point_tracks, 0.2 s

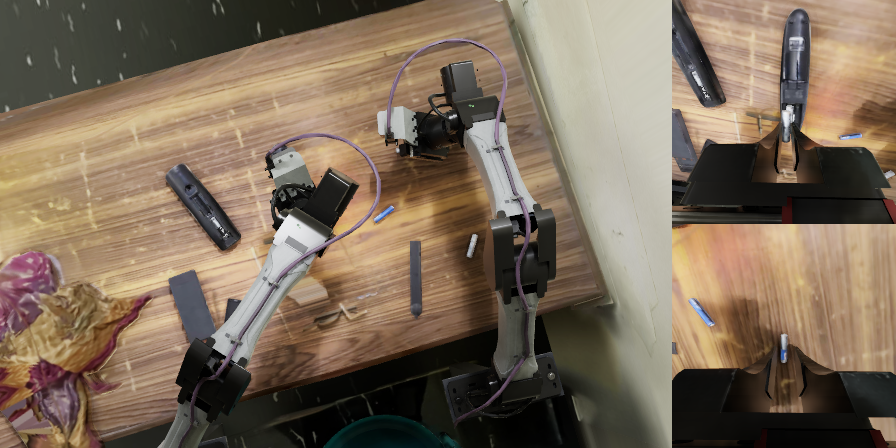R 139 -145 1450, -65 14 75, -5 -99 13, 26. L -60 -13 1388, -22 -31 93, 90 -43 7, 14. Camera 1438, 0 -13 -99
0: (458.6, 132.7, 1.360)
1: (410.6, 159.2, 1.447)
2: (408.9, 135.1, 1.453)
10: (315.4, 238.0, 1.277)
11: (311.1, 212.6, 1.389)
12: (294.2, 220.5, 1.387)

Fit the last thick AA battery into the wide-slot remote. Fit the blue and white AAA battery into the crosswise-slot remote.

0: (458.3, 132.8, 1.360)
1: (410.3, 159.2, 1.447)
2: (408.7, 135.3, 1.453)
10: (316.6, 240.5, 1.276)
11: (308.9, 218.0, 1.389)
12: (298.8, 222.6, 1.388)
